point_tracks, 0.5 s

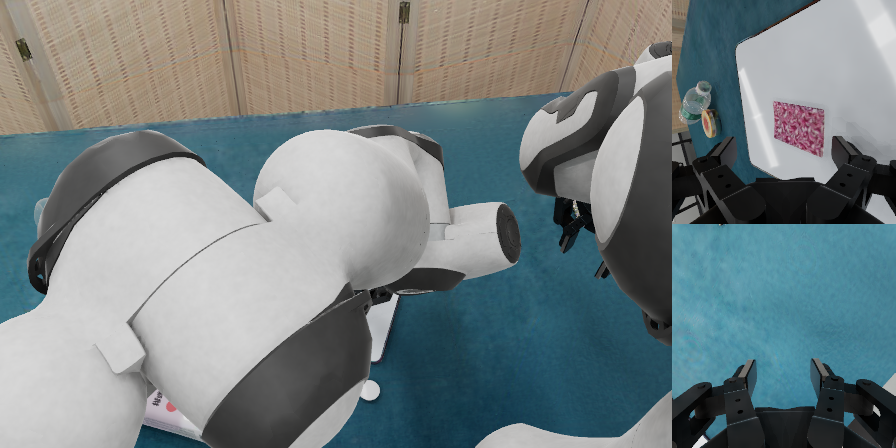R 342 42 907, -1 63 77, 65 59 -48, 49. L -24 72 990, -68 19 71, 61 69 39, 85. Camera 875, 0 -63 -77
0: (615.5, 196.5, 0.815)
1: (565.7, 239.9, 0.924)
2: (607.6, 270.7, 0.891)
10: (378.2, 260.3, 0.905)
11: (341.4, 295.0, 1.011)
12: (298.1, 248.3, 0.970)

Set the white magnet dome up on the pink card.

0: (615.4, 196.8, 0.815)
1: (565.6, 240.2, 0.924)
2: (607.5, 270.9, 0.891)
10: (383.6, 260.0, 0.899)
11: (345.5, 295.4, 1.005)
12: (301.9, 248.9, 0.963)
